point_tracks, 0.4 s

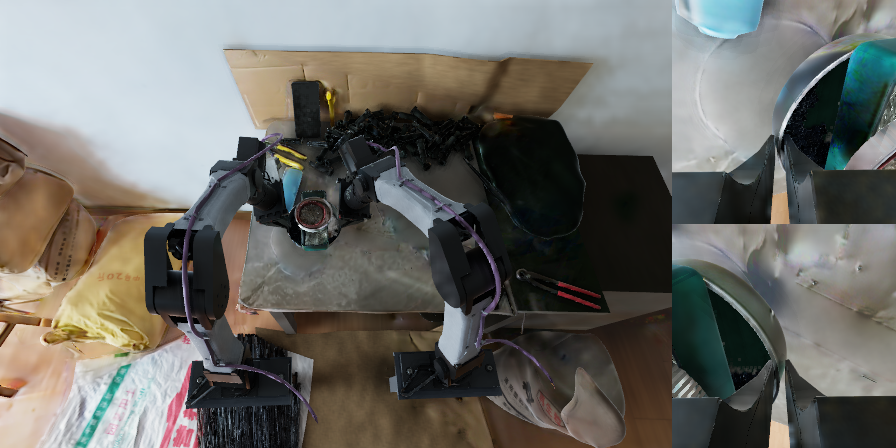R 13 -6 878, -34 23 91, 94 13 32, 8. L -125 -4 872, 32 22 92, 94 -22 -27, 7. Camera 857, 0 -45 -89
0: (360.4, 208.7, 0.769)
1: (335.9, 220.8, 0.874)
2: (346.3, 222.3, 0.883)
10: (261.6, 210.3, 0.761)
11: (290.9, 221.1, 0.869)
12: (281.4, 223.5, 0.876)

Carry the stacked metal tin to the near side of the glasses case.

0: (332.6, 222.1, 0.749)
1: (311.8, 231.3, 0.855)
2: (319.5, 232.4, 0.862)
10: (226.9, 226.1, 0.745)
11: (261.9, 233.6, 0.852)
12: (254.9, 235.2, 0.858)
